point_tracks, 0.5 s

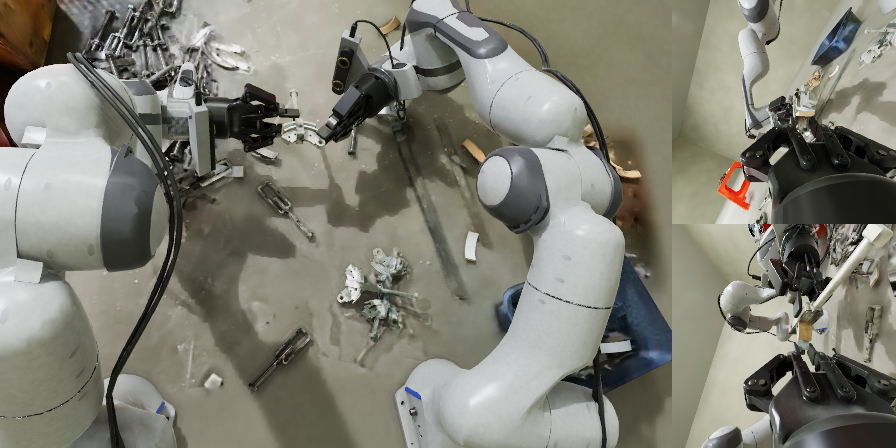R -23 -161 950, -63 64 -45, -16 46 88, 21. L -82 -191 960, 98 0 19, -14 68 72, 31. Camera 1047, 19 -22 -96
0: (362.7, 101.4, 1.004)
1: (324.9, 129.3, 0.933)
2: (321.8, 142.7, 0.968)
10: (225.9, 118.4, 0.937)
11: (290.9, 132.2, 0.978)
12: (293.1, 109.7, 0.942)

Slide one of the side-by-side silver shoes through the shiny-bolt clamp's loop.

0: (359.8, 101.3, 1.003)
1: (321.2, 132.8, 0.940)
2: (319.6, 139.4, 0.958)
10: (225.7, 118.5, 0.937)
11: (291.3, 125.6, 0.967)
12: (292.2, 116.7, 0.953)
